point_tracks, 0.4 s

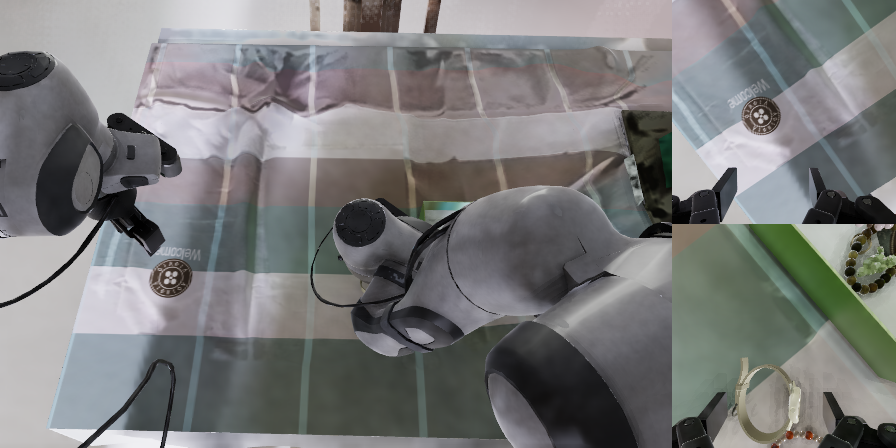R 85 105 1007, 16 31 94, 76 57 -32, 80. L -305 20 797, 0 48 88, 80 53 -29, 63. Camera 964, 0 -48 -88
0: (374.4, 263.4, 0.895)
1: (360.0, 262.7, 1.023)
2: (400.4, 293.9, 0.991)
10: (108.1, 195.7, 0.692)
11: (156.9, 251.5, 0.785)
12: (120.0, 222.9, 0.809)

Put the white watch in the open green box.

0: (371.1, 262.7, 0.904)
1: (357.5, 261.8, 1.032)
2: (397.2, 292.7, 1.001)
10: (108.1, 195.7, 0.692)
11: (156.8, 251.4, 0.785)
12: (120.1, 223.0, 0.809)
